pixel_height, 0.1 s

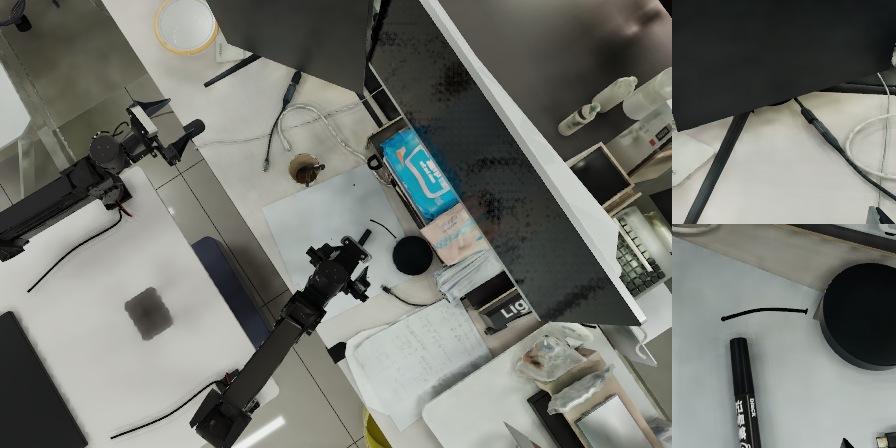R 32 1338 73, 48 73 48, 74 -4 -67, 65. L -372 1311 399, 77 12 63, 63 2 -78, 88. Camera 1463, -1 99 11, 100 1 0

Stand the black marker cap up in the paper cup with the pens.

R356251111487495512492 L178117152
